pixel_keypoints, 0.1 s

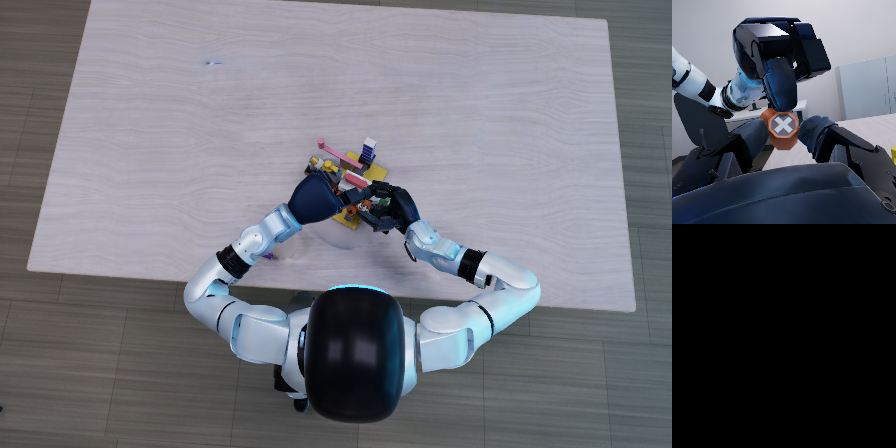R 46 -36 828, -97 -1 -25, -9 -91 40, 22, tips -16 75 127, -16 105 125, -51 51 54. L 22 -41 814, 57 -8 82, 75 -35 -56, 30, tips 3 63 127, 4 101 132, 43 43 56. Camera 996, 0 -23 -97

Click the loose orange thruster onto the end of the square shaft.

R577475501524479507522466496t500500500m500500500 L467477472517466470495482478t500500500i500500500m500500500
